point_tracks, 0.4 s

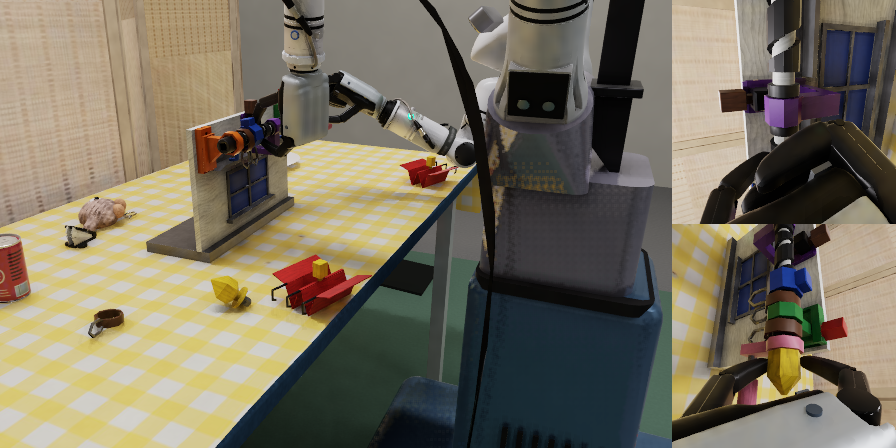R -39 -221 1140, -81 53 -27, -53 -85 -8, 26, tips -7 76 133, -6 125 140, -14 89 85, -32 88 81, -51 93 79. L -126 -149 949, -85 25 46, 37 91 18, 20, tips 13 74 133, 15 118 139, 20 86 84, 37 87 77, 55 94 72. Camera 391, 0 -93 -35
0: (364.6, 82.4, 1.172)
1: (322.1, 120.9, 1.142)
2: (309.7, 100.7, 1.138)
3: (-0.007, 0.076, 0.133)
4: (-0.006, 0.125, 0.140)
5: (-0.014, 0.089, 0.085)
6: (-0.032, 0.088, 0.081)
7: (-0.051, 0.093, 0.079)
10: (320.6, 107.3, 0.894)
11: (263.6, 144.0, 0.953)
12: (254.0, 120.9, 0.946)
13: (0.013, 0.074, 0.133)
14: (0.015, 0.118, 0.139)
15: (0.020, 0.086, 0.084)
16: (0.037, 0.087, 0.077)
17: (0.055, 0.094, 0.072)

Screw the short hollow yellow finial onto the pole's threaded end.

0: (359.0, 75.8, 1.171)
1: (318.6, 114.6, 1.139)
2: (311.8, 107.0, 1.139)
10: (317.3, 107.2, 0.895)
11: (258.1, 138.7, 0.952)
12: (252.0, 123.5, 0.947)
13: (0.013, 0.073, 0.133)
17: (0.056, 0.094, 0.073)
